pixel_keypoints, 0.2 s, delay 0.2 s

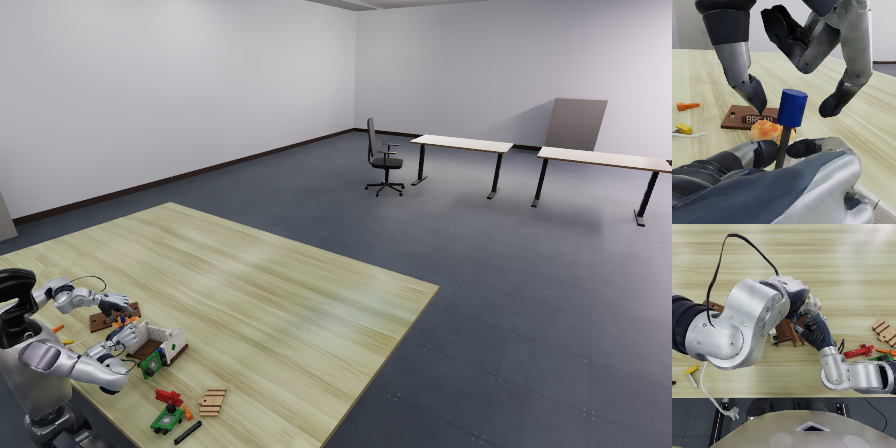R -801 388 1372, -51 -23 83, 85 -30 44, 5, tips -7 85 130, -4 104 128, -11 81 87, -26 81 86, -39 85 77. L -800 355 1360, 13 94 33, 86 -27 43, 33, tips 1 73 135, 1 121 135, 12 82 88, 27 82 88, 40 85 79. Camera 1109, 0 -91 -41

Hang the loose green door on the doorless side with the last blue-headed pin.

R291676500288654502292651498t500500500i500500500m500500500r500500500 L278599500291639495285642506t502508497i502490498r500500500l500500500
